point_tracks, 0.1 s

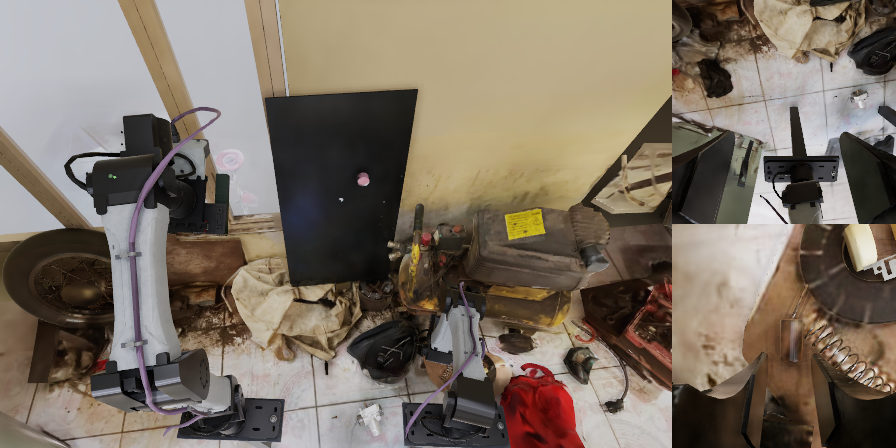R 388 424 1341, 68 22 70, 7 93 -36, 35. L -248 6 718, 2 9 100, 100 4 -3, 87. Camera 1379, 0 -56 -83
0: (432.9, 349.3, 1.257)
1: (449.5, 340.9, 1.351)
2: (452.3, 358.1, 1.331)
10: (169.8, 220.9, 0.598)
11: (228.4, 228.5, 0.716)
12: (169.9, 226.3, 0.719)

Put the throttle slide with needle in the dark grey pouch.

0: (432.9, 349.3, 1.257)
1: (450.4, 346.4, 1.345)
2: (451.4, 352.5, 1.337)
10: (169.7, 220.9, 0.598)
11: (228.4, 228.5, 0.716)
12: (169.9, 226.3, 0.719)
